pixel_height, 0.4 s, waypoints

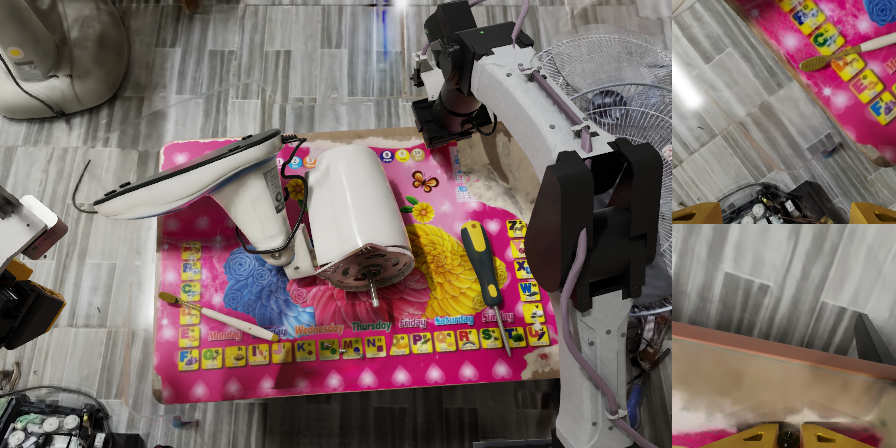R 165 726 401, -2 99 10, 96 -1 29, 6. L -303 506 109, 21 94 26, 80 -1 -60, 40. Camera 739, 0 94 33, 100 0 0

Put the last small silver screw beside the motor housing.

R451144062499488499494 L035287233500500500499
